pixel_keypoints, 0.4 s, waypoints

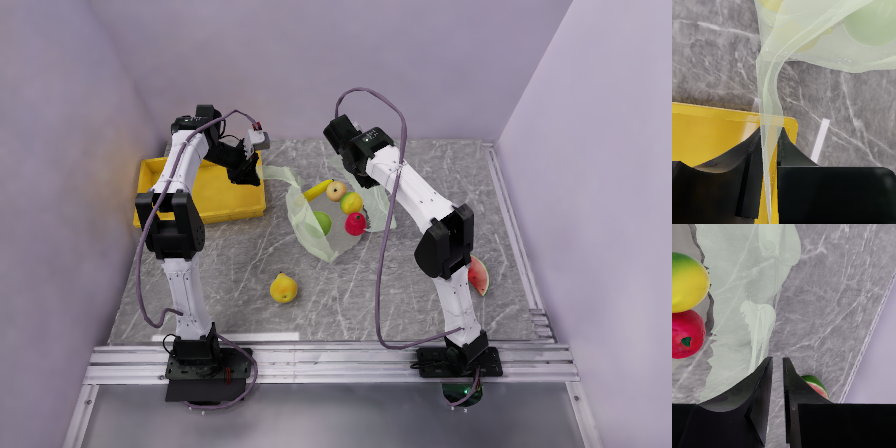R 111 -120 958, 27 -8 96, 82 -51 -27, 8. L -220 -124 1010, 69 23 69, 31 77 -56, 10. Camera 952, 1 -52 -85

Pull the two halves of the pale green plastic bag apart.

R522440512531444507537438509 L386409506423438513421430508
